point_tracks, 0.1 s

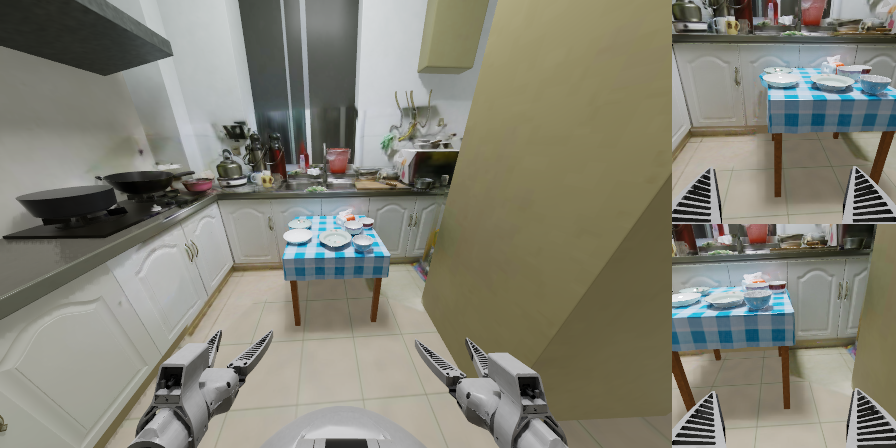R 268 301 469, -4 -5 100, 100 1 4, 119. L -227 277 467, 2 -8 100, 100 -1 -2, 119. Base. Head 0 24. Camera 557, 1 -91 -41
0: (482.3, 388.8, 0.350)
1: (415.8, 344.8, 0.467)
2: (470.2, 343.9, 0.472)
10: (212.3, 378.9, 0.348)
11: (272.6, 335.3, 0.466)
12: (217.1, 335.3, 0.469)
base: (0.000, 0.000, 0.000)
head: (0.000, 0.423)

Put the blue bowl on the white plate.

base: (0.010, 0.000, 0.000)
